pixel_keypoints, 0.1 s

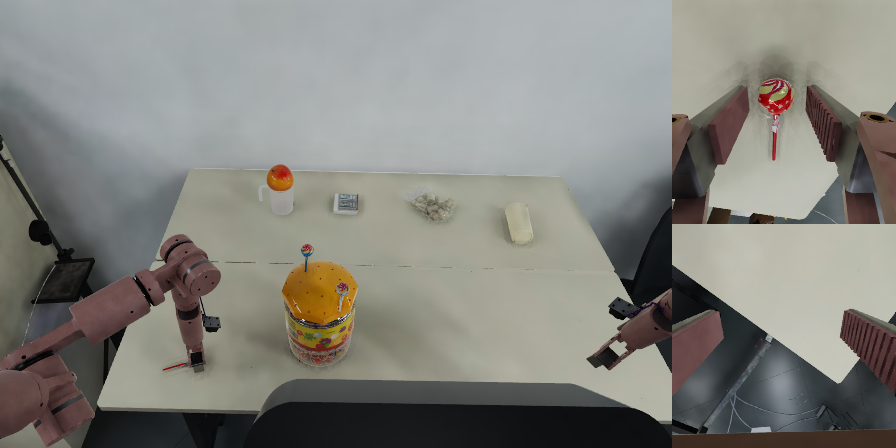R 480 218 837, -3 51 86, 79 -52 34, 81. L -298 287 1016, -9 74 67, 31 66 -68, 43. Camera 935, 2 -73 -68

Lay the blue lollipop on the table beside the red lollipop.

R809650500751710500785658500 L356649500364719498361678502
